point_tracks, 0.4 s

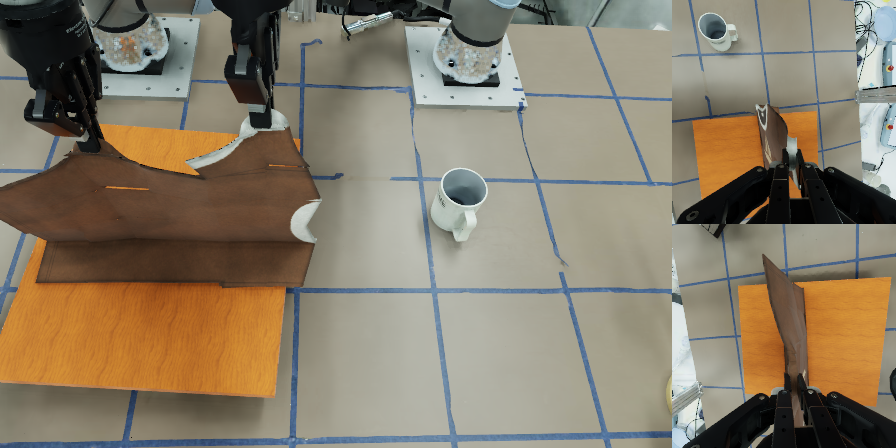R -276 -96 550, -7 63 77, 3 -77 64, 11. L -76 -114 503, -3 69 72, -8 72 -69, 11. Camera 799, 7 -49 -87
0: (48.4, 39.3, 0.457)
1: (84.5, 147.7, 0.540)
2: (94.2, 129.2, 0.560)
10: (250.8, -8.5, 0.416)
11: (258.8, 121.2, 0.492)
12: (264.5, 103.9, 0.514)

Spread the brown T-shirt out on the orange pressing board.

0: (56.1, 28.5, 0.476)
1: (92.6, 129.9, 0.564)
2: (97.9, 118.2, 0.577)
10: (249.0, -25.0, 0.435)
11: (259.7, 97.4, 0.518)
12: (262.4, 86.6, 0.532)
